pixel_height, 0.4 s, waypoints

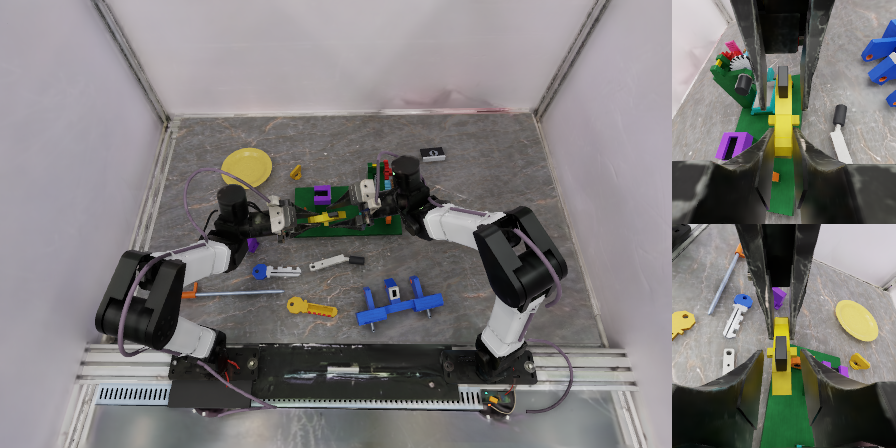R -33 804 461, -99 13 -11, -14 -32 94, 37. L -75 813 458, 97 12 20, 15 34 -93, 16. Camera 962, -3 88 48, 100 3 0

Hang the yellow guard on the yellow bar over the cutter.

R333216158500500500463 L315220149500500500484
